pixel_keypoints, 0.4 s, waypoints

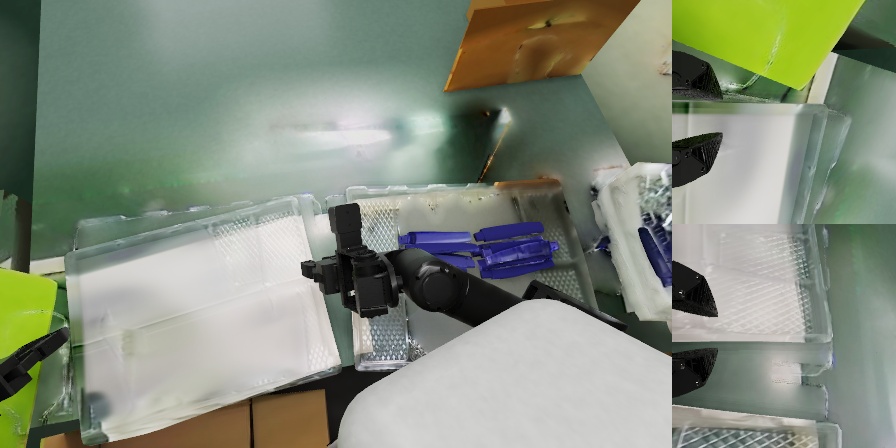R -42 83 807, -36 -5 93, 92 -16 35, 31. L -570 225 759, 2 -29 96, 91 -38 -13, 32. Camera 859, 0 -36 -93

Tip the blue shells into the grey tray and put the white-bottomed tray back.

done
